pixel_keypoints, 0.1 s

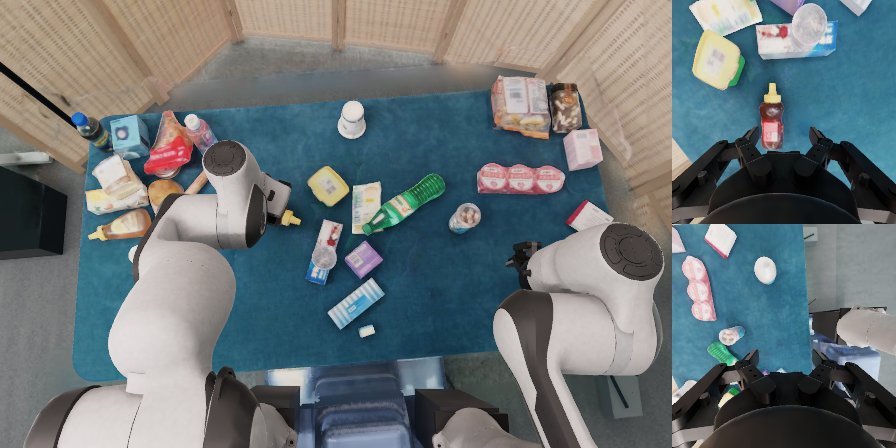R 329 121 798, -1 28 96, -4 96 -28, 85. L -178 -28 1014, 1 24 97, -33 92 -23, 80. Camera 1100, 0 -24 -97

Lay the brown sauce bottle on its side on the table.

L417449527417504523435445525
